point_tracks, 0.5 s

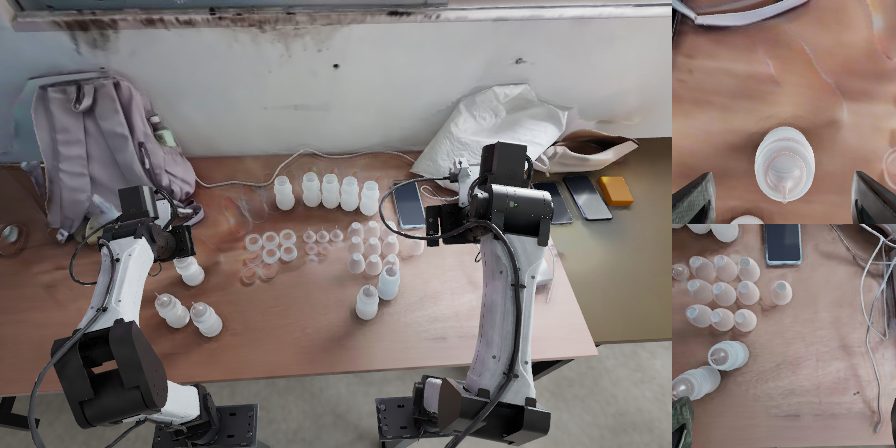R 222 6 722, 1 8 100, 100 -5 0, 98. L -366 54 899, -12 12 99, 96 -23 14, 67. Camera 933, -1 -55 -83
0: (482.4, 221.1, 0.603)
1: (426.0, 228.9, 0.722)
2: (491.3, 225.3, 0.722)
10: (156.1, 243.9, 0.781)
11: (193.2, 243.3, 0.905)
12: (153.7, 252.4, 0.893)

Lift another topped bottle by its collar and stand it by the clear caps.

0: (482.4, 221.1, 0.603)
1: (426.0, 228.7, 0.722)
2: (491.2, 225.2, 0.722)
10: (164.1, 251.7, 0.820)
11: (199.5, 253.2, 0.944)
12: (161.3, 261.9, 0.932)
